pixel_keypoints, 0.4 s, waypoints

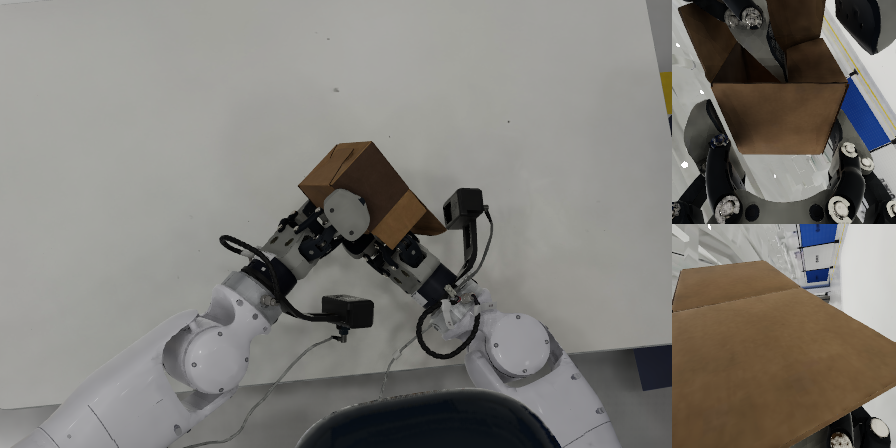R 28 -4 1177, -75 -65 5, -17 27 95, 46. L 3 -29 1135, 62 -72 32, -49 -4 87, 90. Camera 1297, 0 -23 -97

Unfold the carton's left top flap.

R598608522532506525523525520 L437570500487459484515459515
